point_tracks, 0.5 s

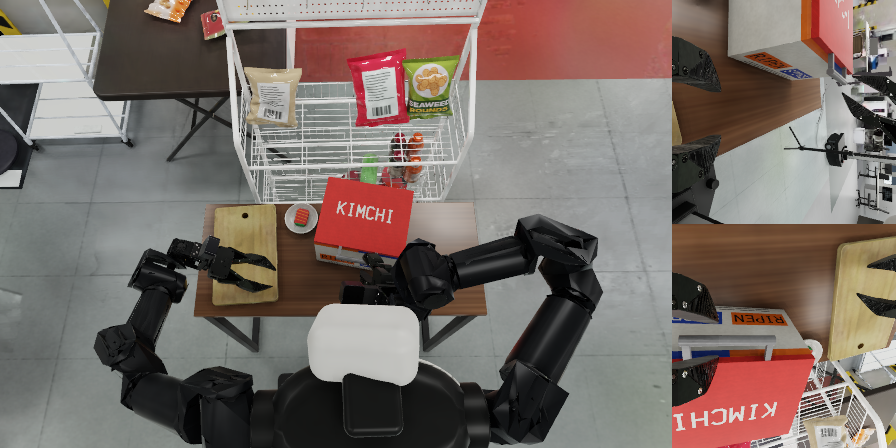R 72 106 1196, -30 -26 92, 15 -96 -22, 35. L -176 147 1279, 90 31 31, -19 91 -37, 47. Camera 1347, -1 -38 -93
0: (382.6, 283.1, 1.086)
1: (362.4, 275.7, 1.202)
2: (366.0, 255.2, 1.190)
10: (228.6, 265.3, 1.243)
11: (268.3, 289.6, 1.267)
12: (274.2, 266.2, 1.292)

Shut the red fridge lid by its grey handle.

0: (402.7, 283.1, 1.038)
1: (379.4, 275.1, 1.155)
2: (383.3, 253.5, 1.142)
10: (228.6, 265.3, 1.242)
11: (268.3, 289.8, 1.267)
12: (274.3, 266.1, 1.292)
